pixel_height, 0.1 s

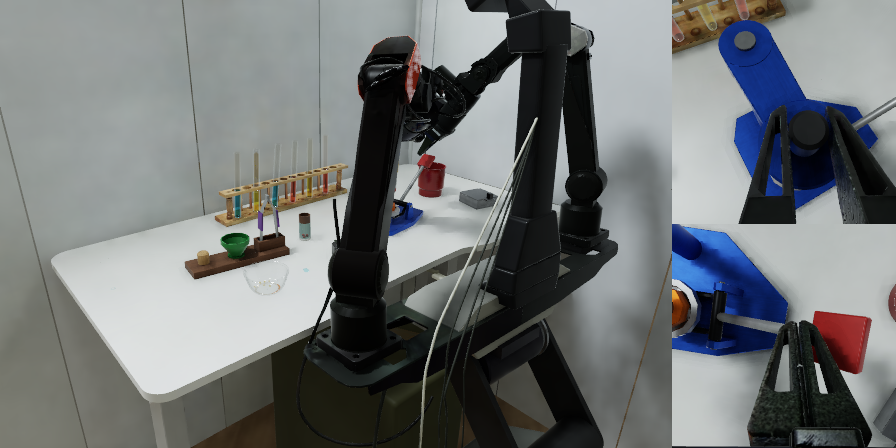R 225 332 1284, -48 82 32, 54 0 84, 0. L 129 281 1185, -29 50 82, 94 0 33, 20. Camera 501, 0 39 92, 100 0 0

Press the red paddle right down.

R422152166500500500500 L390141219500500500499
